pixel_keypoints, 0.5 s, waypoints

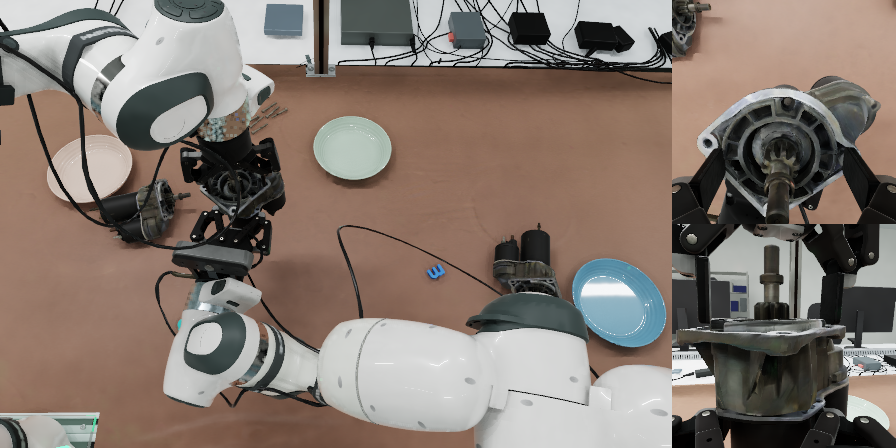R -172 -43 836, 15 -87 46, 99 15 -5, 63. L -170 -65 774, -5 46 89, 98 -13 13, 88. Camera 951, 3 -46 -89

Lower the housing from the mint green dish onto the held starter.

R390552496396462495419467497 L376329397426399414354413411
